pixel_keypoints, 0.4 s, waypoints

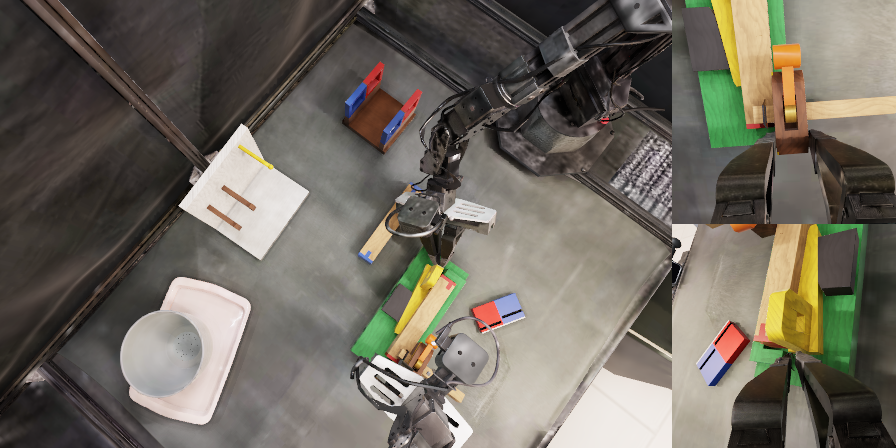R 172 62 713, 5 89 44, -81 -23 55, 0. L 110 230 647, 16 -2 99, 79 61 -12, 24. Camera 766, 0 -18 -98

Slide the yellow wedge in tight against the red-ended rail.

R608456500609558500597553500 L570783499575735502565722497
